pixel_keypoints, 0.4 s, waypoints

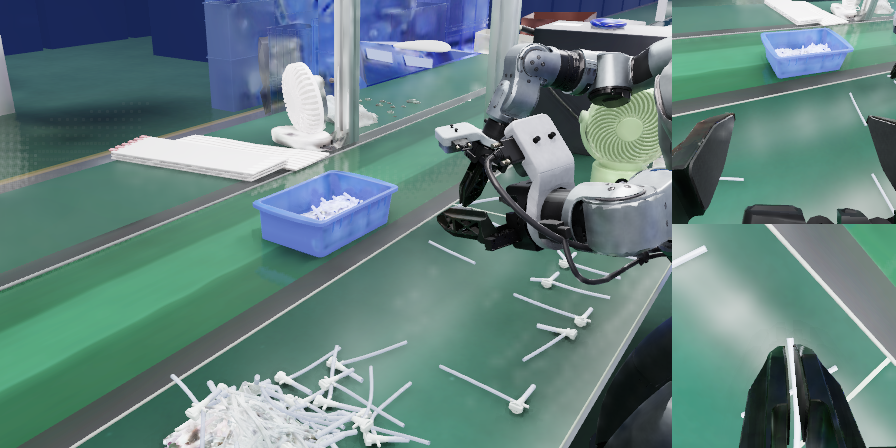R 205 -39 1063, -37 87 34, -15 -41 90, 3. L 147 -16 699, -50 -8 86, 85 -24 47, 82. Camera 420, 0 -92 -39

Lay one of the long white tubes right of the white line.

R670350533649460529642453523 L733490500
